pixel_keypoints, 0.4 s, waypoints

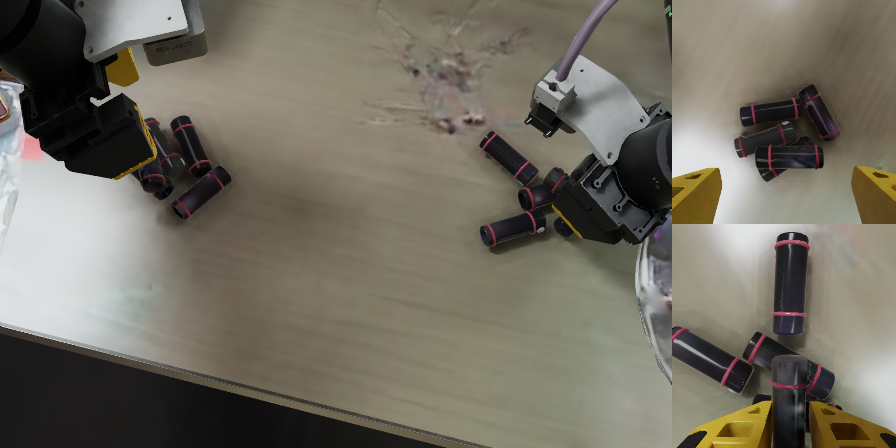R 196 -23 748, -31 17 94, 66 -67 34, 17. L -151 -85 698, 41 34 85, 28 84 -47, 67. Camera 703, 4 -40 -92

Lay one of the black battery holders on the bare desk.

R857340442743424452766385450 L184205499307395501287266497
